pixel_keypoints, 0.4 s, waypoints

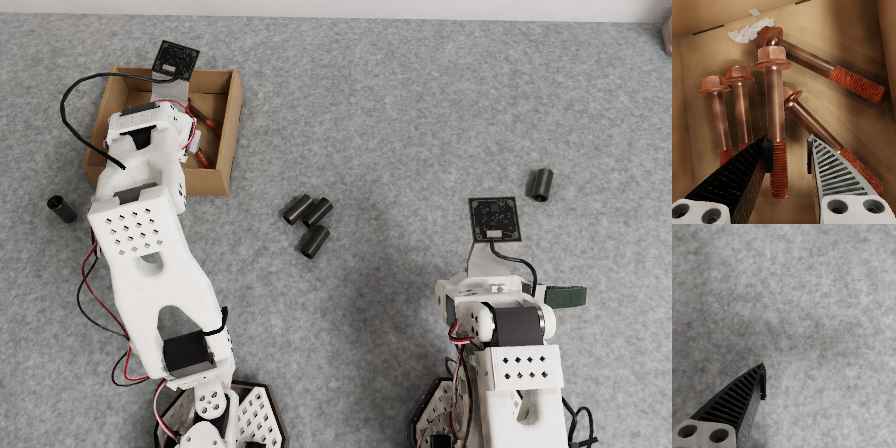R 132 63 546, -1 -5 100, 100 0 1, 111. L -183 -96 647, -13 -4 99, 96 25 13, 20. Camera 566, -2 -44 -90

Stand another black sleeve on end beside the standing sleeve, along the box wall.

L324297391371356412328337414
